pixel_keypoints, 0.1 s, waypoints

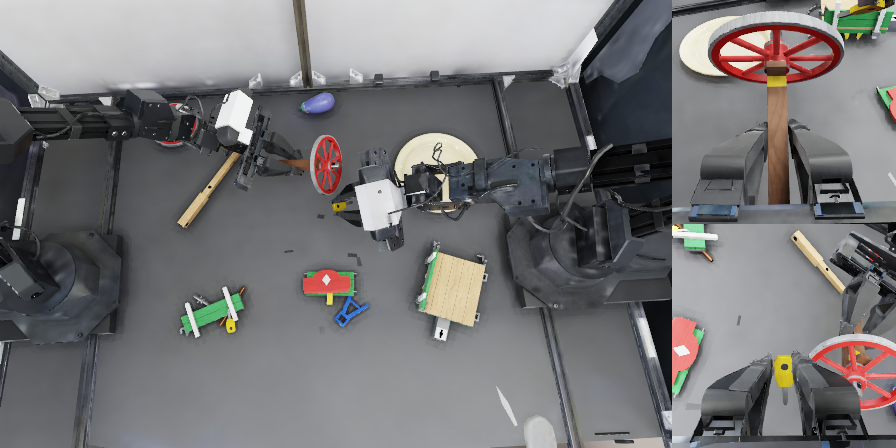R 4 -28 674, -77 11 62, -21 -97 -9, 14. L -68 -106 761, 90 30 31, -21 94 -28, 14. Camera 810, -1 -31 -95

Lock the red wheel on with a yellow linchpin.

R570430503498446478497427483 L398379500461421503464407498
